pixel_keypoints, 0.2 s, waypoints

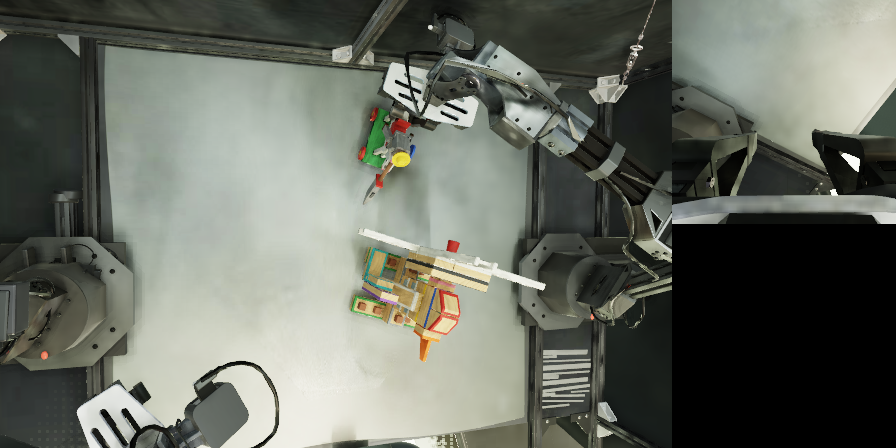R 113 -184 666, -24 -3 97, -93 -30 -24, 22. L -228 237 481, -23 2 97, 51 86 10, 50. Camera 711, 24 3 -97

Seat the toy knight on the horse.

R597318500569350496558343503 L289863500335818500302747499
